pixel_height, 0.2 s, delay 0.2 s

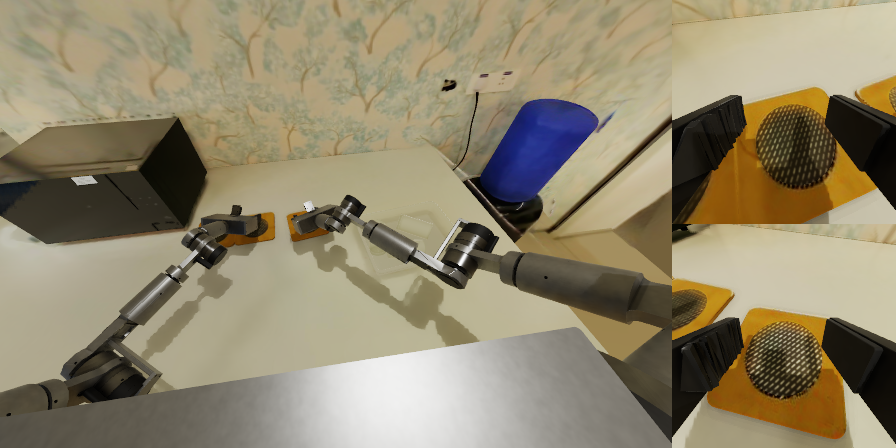R -119 620 588, -39 60 70, 88 0 48, 72. L -336 621 580, 8 60 80, 99 0 -10, 72. Base. Head -8 49. Camera 682, -1 75 66, 100 1 0

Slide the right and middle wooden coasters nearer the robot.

R308220042500500500499 L252222040500500500500 B500500500 E500500
